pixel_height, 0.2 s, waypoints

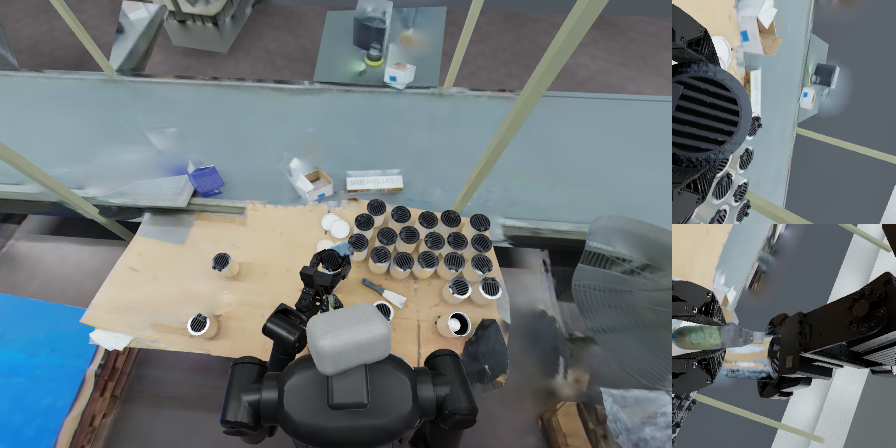R -42 1177 268, -7 -24 97, 92 -39 -3, 24. L -18 1111 417, 38 28 88, 92 -23 -33, 81. Camera 1345, -2 90 43, 100 2 0

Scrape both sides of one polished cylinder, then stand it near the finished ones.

R331298168500500500476 L337251238501500499458
